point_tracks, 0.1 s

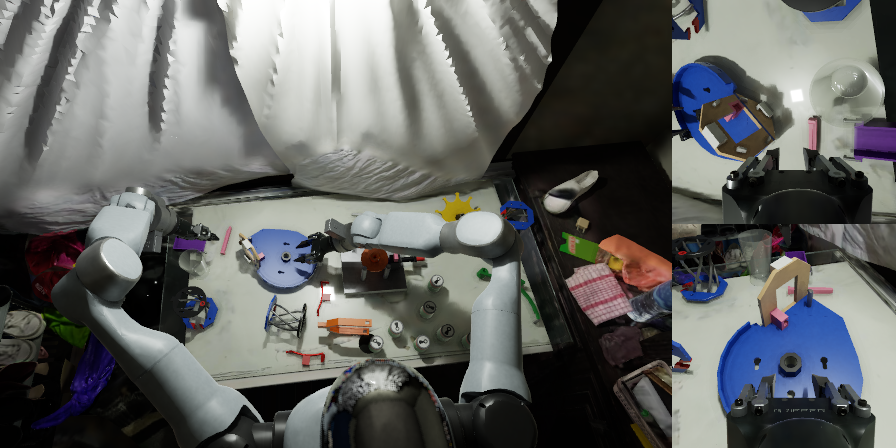R -126 96 1272, -73 25 63, 11 -87 48, 44. L -381 48 1229, 38 27 88, -92 3 39, 29. Camera 1230, 0 -46 -89
0: (323.5, 245.7, 1.196)
1: (295.2, 263.0, 1.256)
2: (298.3, 245.0, 1.287)
10: (185.2, 229.4, 1.123)
11: (206.8, 239.5, 1.238)
12: (219.4, 239.2, 1.219)

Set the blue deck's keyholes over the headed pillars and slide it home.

0: (323.6, 245.7, 1.196)
1: (295.2, 263.0, 1.256)
2: (298.4, 244.9, 1.287)
10: (185.2, 229.3, 1.123)
11: (206.7, 239.6, 1.238)
12: (219.2, 239.3, 1.220)
